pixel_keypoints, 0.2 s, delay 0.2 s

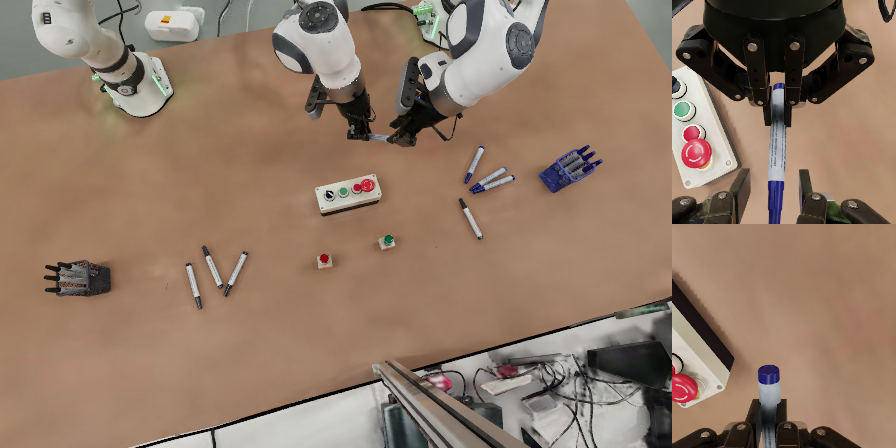R 78 -238 894, 31 33 89, 24 -93 27, 15. L 145 -232 855, -43 15 89, 22 -94 26, 40. Camera 951, 0 -27 -96

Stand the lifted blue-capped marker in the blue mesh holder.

R518322500529370502530362498 L582338525555351523550386521
